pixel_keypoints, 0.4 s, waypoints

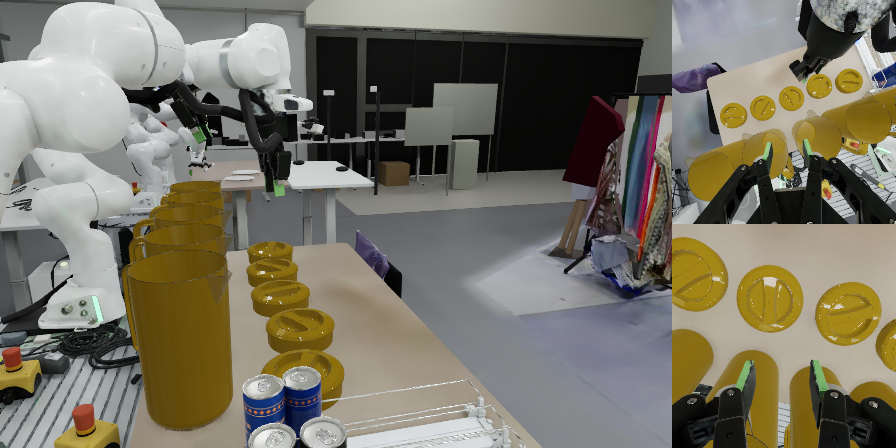R -139 -78 1046, 2 96 27, 51 22 -83, 44. L -315 -204 1096, 41 88 24, -1 27 -96, 51. Camera 503, 0 -96 -26

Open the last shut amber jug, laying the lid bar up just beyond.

R421343325422433344438441332 L345302500365375497373371503
